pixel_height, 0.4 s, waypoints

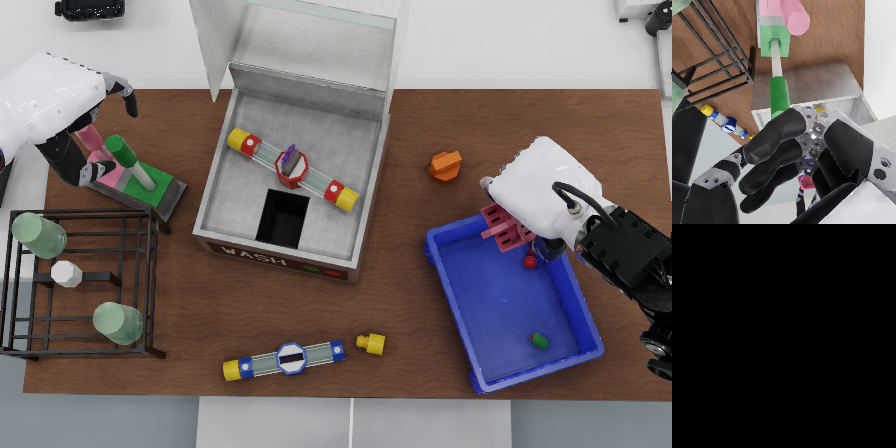R 171 816 224, -25 96 -10, -60 -7 80, 54, tips -57 104 188, -61 178 204, -63 120 151, -83 124 141, -103 129 132. L -240 726 289, 50 86 -12, 35 -8 93, 50, tips 35 105 188, 38 189 198, 43 127 147, 64 131 139, 85 135 132. Camera 976, -3 96 26, 100 3 0

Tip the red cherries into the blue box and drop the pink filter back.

R483223169490514528456t500500500i500500500 L166155245499506514508t500500500i500501500m500500500
